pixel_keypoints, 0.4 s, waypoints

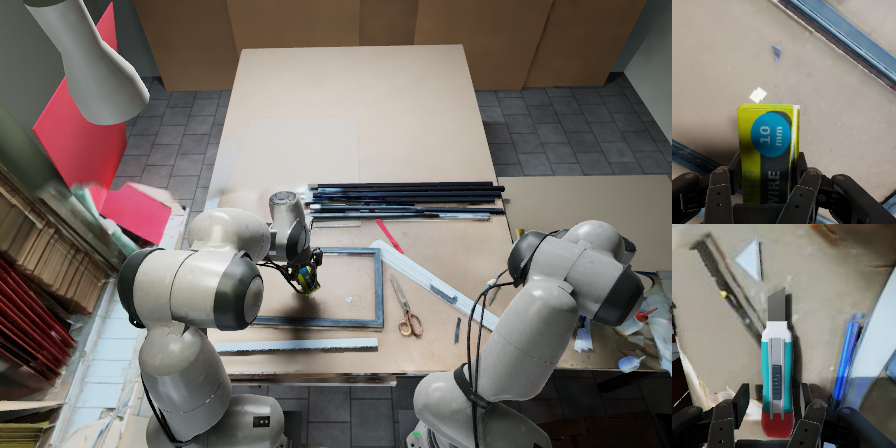R 737 283 1260, 0 67 74, 100 7 -6, 53. L -97 170 1236, 11 67 73, 87 -42 26, 54. Camera 1205, -2 -55 -83

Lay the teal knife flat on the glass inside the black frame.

R741602505716630505733632506 L424544513438575509429581517
